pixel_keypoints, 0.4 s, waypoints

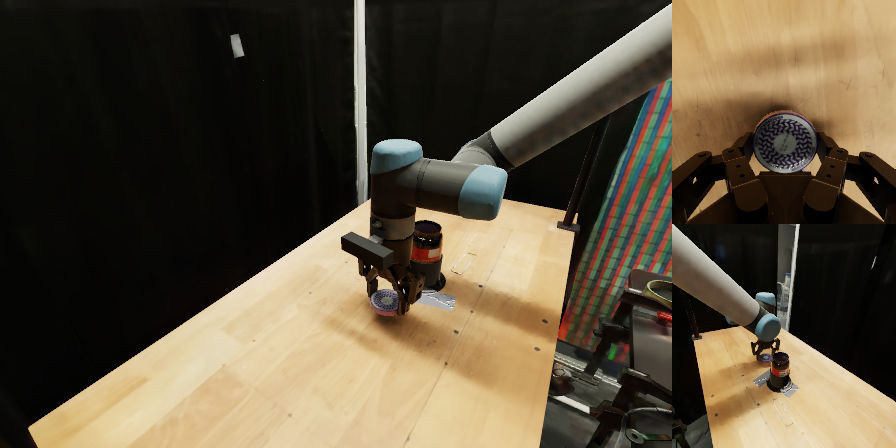R 100 147 634, 3 88 47, -69 -32 65, 63. Camera 464, -3 -88 -47

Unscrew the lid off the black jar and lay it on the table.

R554541499560627520543611479
